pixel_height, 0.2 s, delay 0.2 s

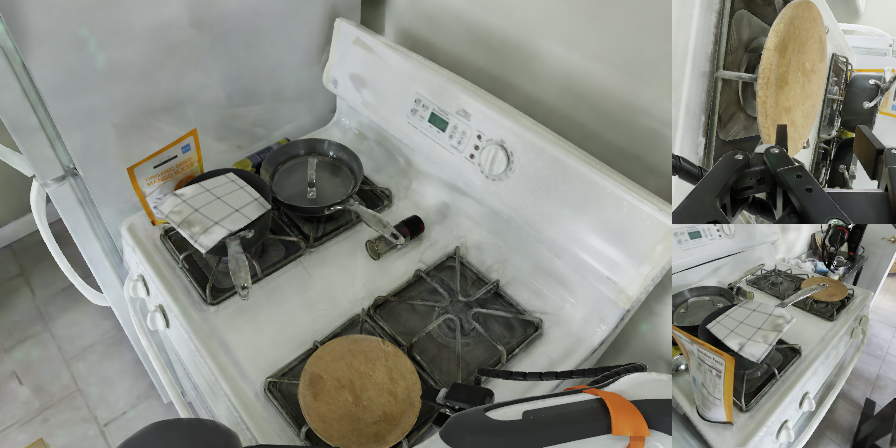R 133 680 281, -72 45 52, -38 -89 25, 53. Camera 791, 0 74 67, 100 0 0

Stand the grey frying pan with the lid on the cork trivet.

R422353140510483472499
